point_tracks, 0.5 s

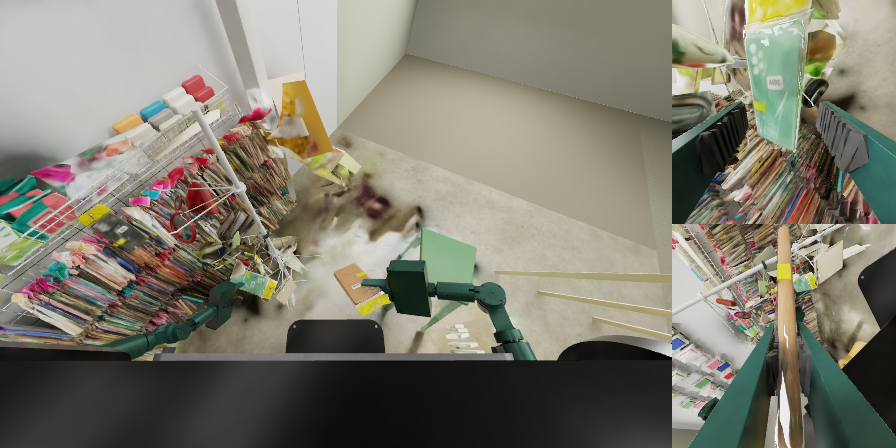R 90 176 656, -88 6 48, 27 88 39, 11. L -413 290 981, 17 -12 98, -21 96 15, 60. Base. Camera 1590, 0 -51 -86
0: (410.6, 288.3, 0.599)
1: (366.3, 281.0, 0.650)
2: (368.6, 289.3, 0.662)
10: (221.1, 304.4, 0.864)
11: (238.3, 300.0, 0.987)
12: (241.1, 282.9, 0.975)
base: (0.000, 0.000, 0.000)

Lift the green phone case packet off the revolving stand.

0: (410.6, 288.4, 0.599)
1: (366.7, 282.5, 0.652)
2: (368.3, 288.0, 0.660)
10: (225.5, 301.8, 0.891)
11: (241.7, 298.7, 1.015)
12: (244.3, 280.6, 1.003)
base: (0.000, 0.000, 0.001)
